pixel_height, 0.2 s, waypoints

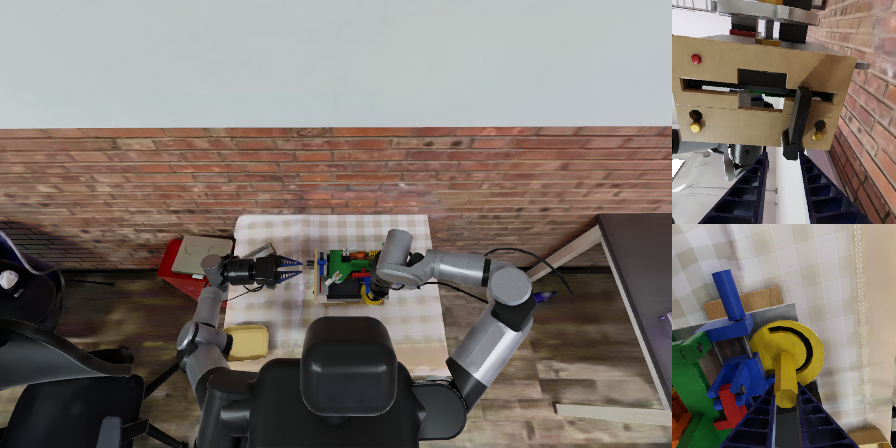R 125 1075 305, 0 100 0, -18 0 -98, 18. L -118 1069 372, 100 -3 4, -3 13 99, 27. Camera 1296, 0 89 45, 100 0 0

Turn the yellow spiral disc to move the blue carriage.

R375289220500494500494 L300267230506501501501
